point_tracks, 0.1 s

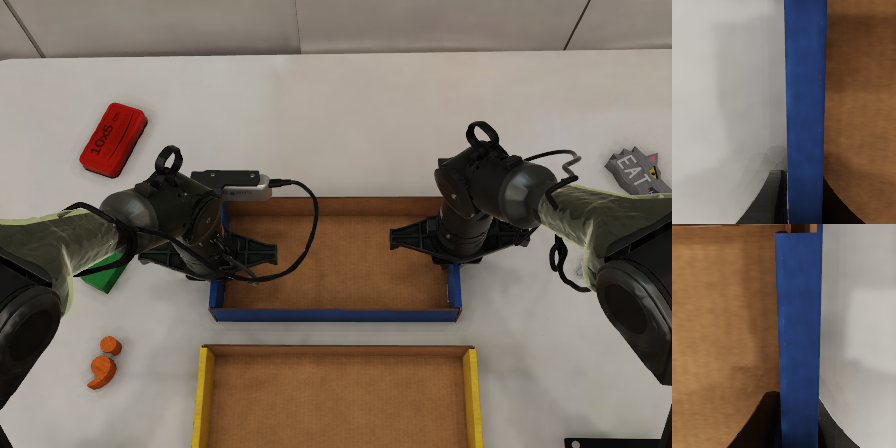R 149 44 883, 4 41 91, 100 -2 -3, 8. L -150 61 887, 0 36 93, 100 1 0, 8. Camera 857, -2 -40 -92
0: (464.1, 219.6, 0.774)
1: (440.7, 258.7, 0.884)
2: (462.8, 258.3, 0.883)
10: (203.3, 239.3, 0.775)
11: (230.9, 271.3, 0.887)
12: (209.2, 271.2, 0.887)

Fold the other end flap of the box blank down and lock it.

0: (463.7, 220.9, 0.774)
1: (442.5, 258.4, 0.884)
2: (458.1, 258.2, 0.884)
10: (207.5, 245.3, 0.783)
11: (231.1, 278.4, 0.893)
12: (215.7, 278.6, 0.893)
